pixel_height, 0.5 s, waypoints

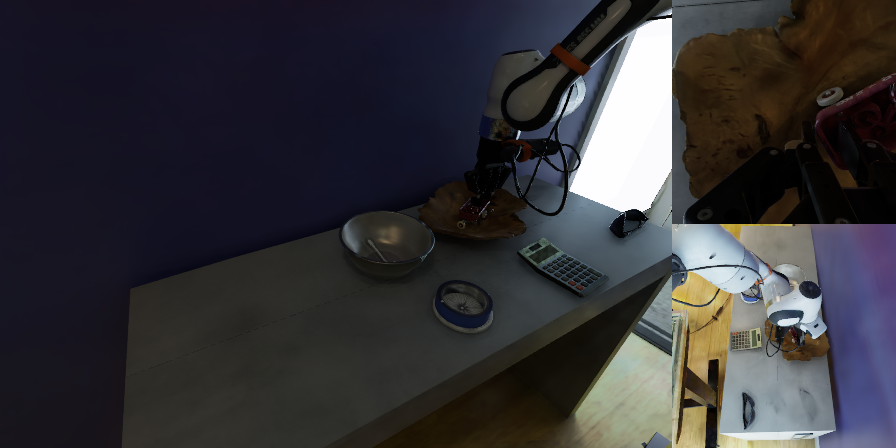R 375 408 753, 0 100 -2, -93 -1 -38, 24. Camera 458, -1 53 85, 100 1 0

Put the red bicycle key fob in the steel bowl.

R482200051502503500499
